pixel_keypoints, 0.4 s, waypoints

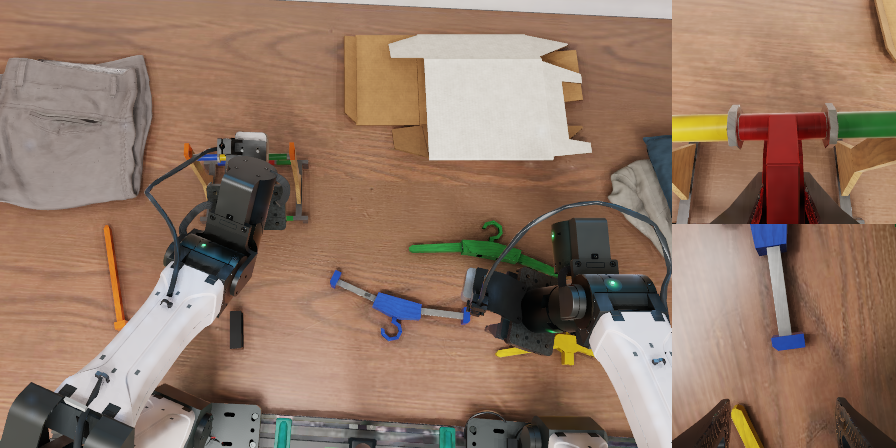R 231 129 826, -32 20 92, 26 -92 29, 49. L -118 -64 844, 1 -49 87, 100 1 -1, 16. Camera 921, 0 -30 -96

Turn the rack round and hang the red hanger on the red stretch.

R715625500655671499664598501 L408489509428430507414430507
